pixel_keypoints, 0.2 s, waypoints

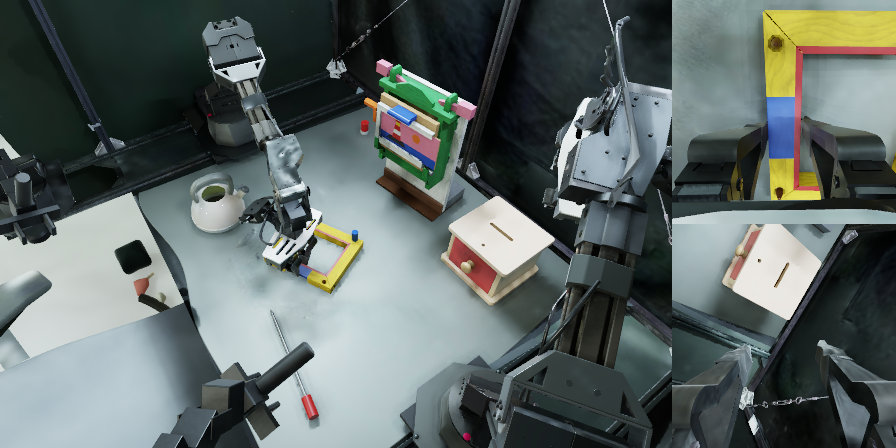R 306 -53 617, 17 25 95, 31 -93 19, 47. L -79 91 939, -1 65 76, 50 -65 57, 25. Camera 794, -1 -65 -76

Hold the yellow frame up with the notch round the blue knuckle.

R750390500713478499724409501 L459497475465548471459557486
